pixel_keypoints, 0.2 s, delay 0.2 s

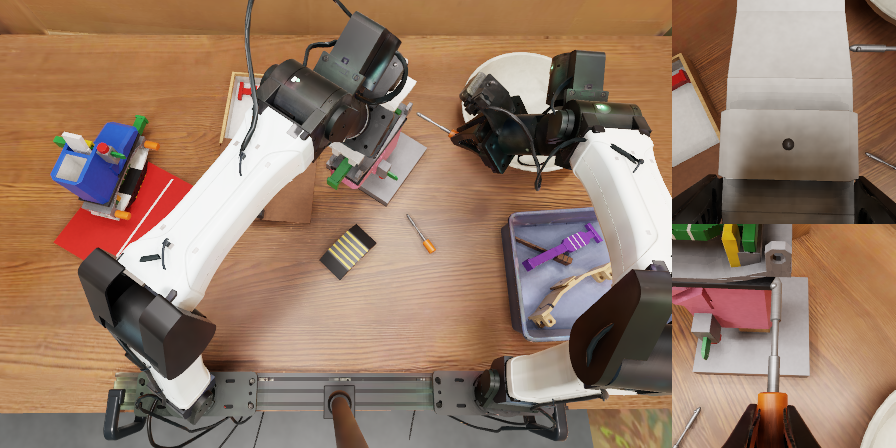R 206 -144 703, -56 -15 81, 57 -78 25, 13. L 43 -154 639, 27 -17 95, 83 53 -14, 56. Camera 816, 1 -30 -95

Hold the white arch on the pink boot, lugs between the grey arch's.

R692368500621377502627363498 L508342511540358511520341503
